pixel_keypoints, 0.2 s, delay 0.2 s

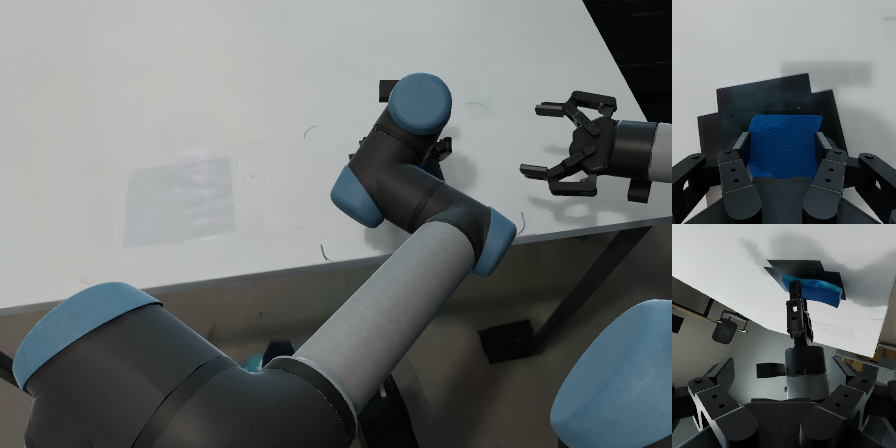R 280 -120 876, -85 -17 49, -29 94 -18, 85. L 112 -109 1026, 3 13 99, 100 1 -3, 55. Camera 856, 0 -52 -86

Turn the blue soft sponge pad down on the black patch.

R773384501692323500675419501 L533311466563366454543380457
